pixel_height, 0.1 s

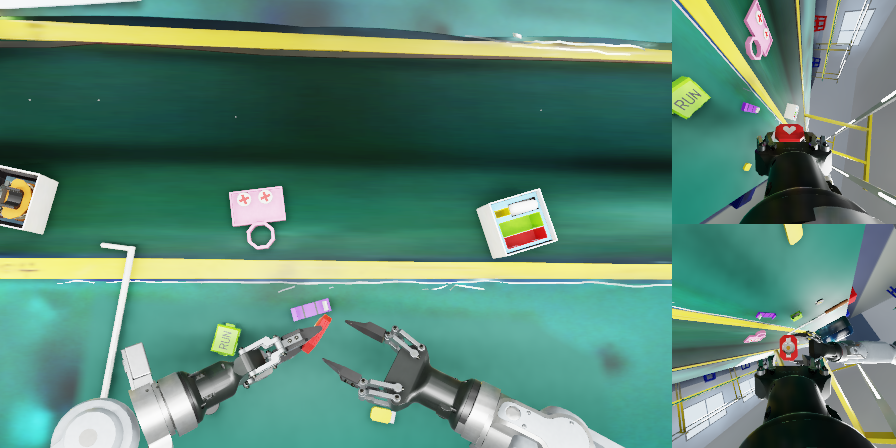R 49 712 -72, -85 33 40, -51 -39 -76, 62. L 8 733 -64, 86 33 39, 21 -92 34, 68. Camera 868, 6 99 13, 100 -6 0

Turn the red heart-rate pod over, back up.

R340343156500500500499 L311335138501500499459
